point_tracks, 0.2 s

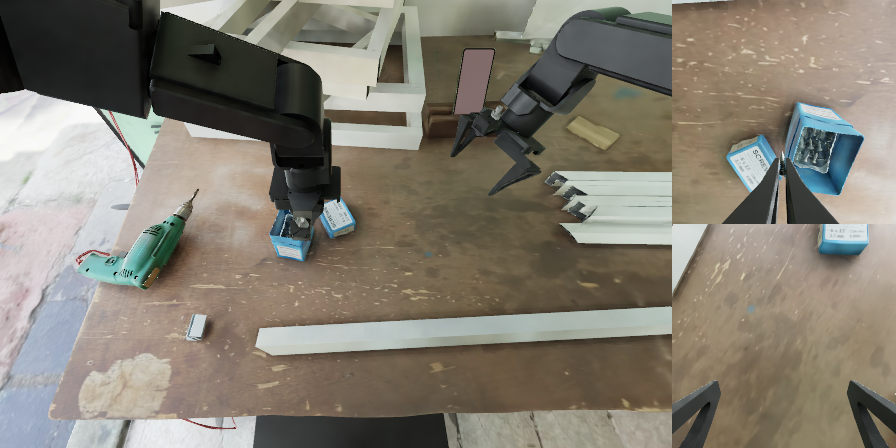R 248 -96 534, -41 64 65, -46 -76 46, 99. L -44 -9 511, 0 62 79, -100 -1 1, 5. Base. Camera 560, -2 -51 -86
0: (530.3, 110.6, 0.456)
1: (498.3, 193.9, 0.507)
2: (453.3, 148.8, 0.562)
10: (304.5, 164.5, 0.416)
11: (302.9, 218.8, 0.511)
12: (317.3, 219.0, 0.511)
base: (0.000, 0.000, 0.000)

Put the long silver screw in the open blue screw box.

0: (530.2, 110.6, 0.456)
1: (498.2, 193.9, 0.507)
2: (453.3, 148.8, 0.562)
10: (298.7, 163.4, 0.416)
11: (299.2, 218.1, 0.510)
12: (310.8, 218.8, 0.510)
